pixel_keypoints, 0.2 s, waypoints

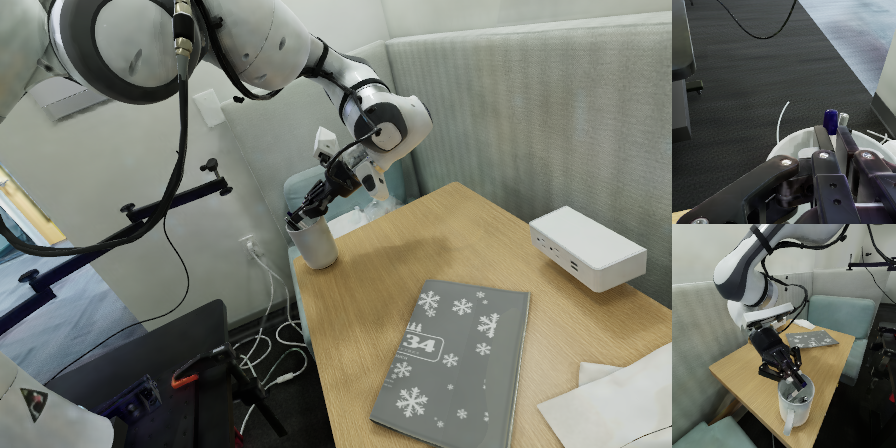R -87 -18 793, -75 57 34, 0 -52 86, 8. Camera 472, -37 -79 -48

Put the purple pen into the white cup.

R500440502460491507461485498
